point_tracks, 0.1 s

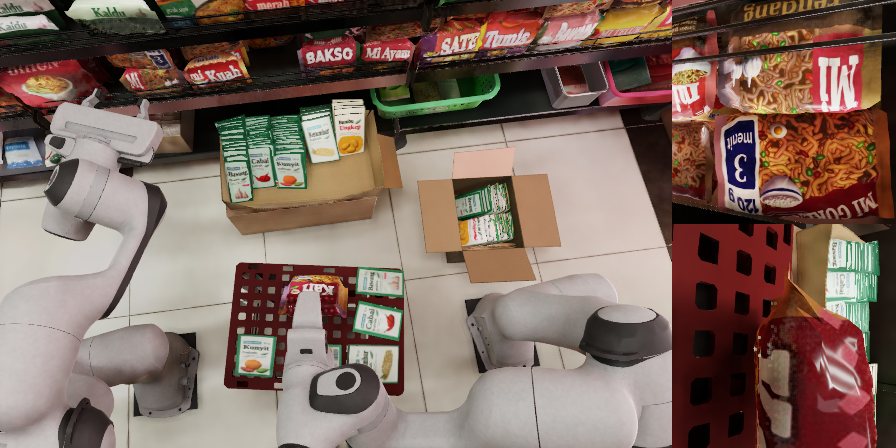R -44 176 871, 3 -60 80, -3 -80 -60, 35. L -425 -245 854, 23 -93 27, -97 -22 6, 77. Camera 1273, 0 -28 -96
0: (309.6, 362.2, 0.775)
1: (315.2, 320.5, 0.887)
2: (313.5, 301.9, 0.855)
10: (97.7, 154.2, 0.822)
11: (97.8, 95.1, 0.857)
12: (144.2, 105.2, 0.851)

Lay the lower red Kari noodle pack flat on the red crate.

0: (311.1, 363.5, 0.784)
1: (315.6, 319.8, 0.893)
2: (315.3, 303.3, 0.862)
10: (97.7, 154.2, 0.822)
11: (97.6, 95.0, 0.857)
12: (144.3, 105.3, 0.852)
